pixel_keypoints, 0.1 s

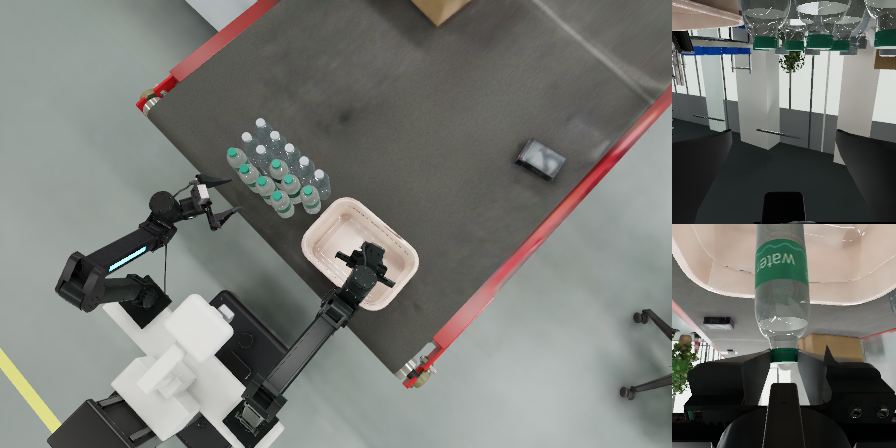R 107 76 1232, 41 -58 71, -87 -49 10, 27. L -294 -84 1271, 94 -31 14, -33 -92 22, 83. Camera 1488, 0 -23 -97

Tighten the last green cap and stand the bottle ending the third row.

R519580466538536467531530465 L361481498396435499408488497
